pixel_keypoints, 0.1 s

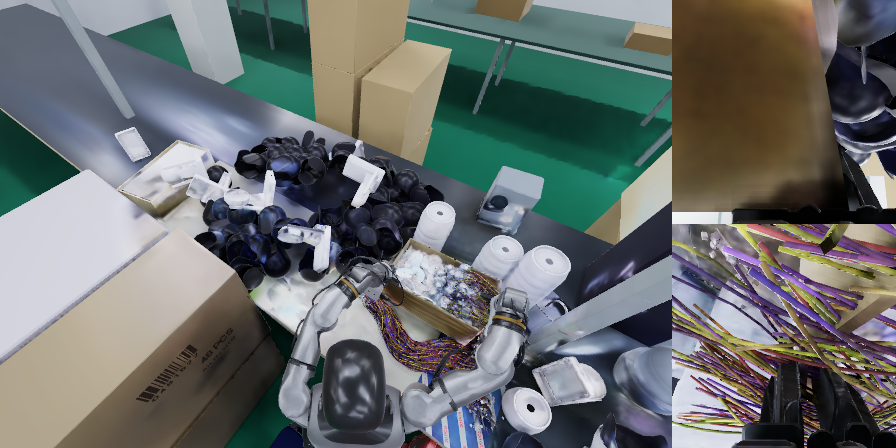R 466 244 868, 27 30 92, -88 -30 36, 8. L 178 144 967, 45 1 89, -80 -45 40, 8. Camera 1025, -1 -62 -78

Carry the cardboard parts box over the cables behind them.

R669622500661626501655623498 L543574499552563497557567501
